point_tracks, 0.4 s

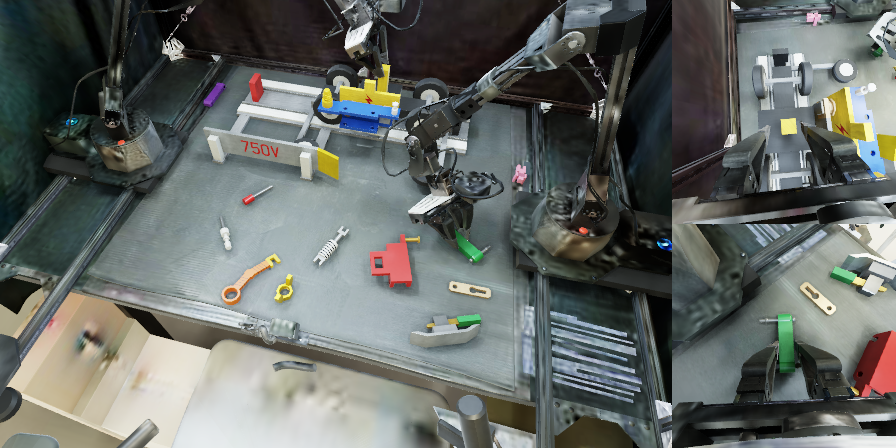R 245 33 833, 42 87 25, -80 49 -34, 21. L 106 -356 953, 57 59 57, -25 79 -56, 46. Camera 708, -1 -59 -81
0: (437.8, 186.3, 0.803)
1: (467.2, 235.4, 0.840)
2: (452.5, 245.9, 0.825)
10: (353.6, 20.7, 0.885)
11: (380.0, 75.1, 0.935)
12: (385.4, 58.4, 0.972)

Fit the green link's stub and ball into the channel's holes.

0: (437.8, 186.3, 0.803)
1: (465.2, 236.9, 0.838)
2: (454.6, 244.4, 0.827)
10: (354.8, 24.0, 0.885)
11: (382.0, 74.6, 0.943)
12: (385.0, 65.6, 0.963)
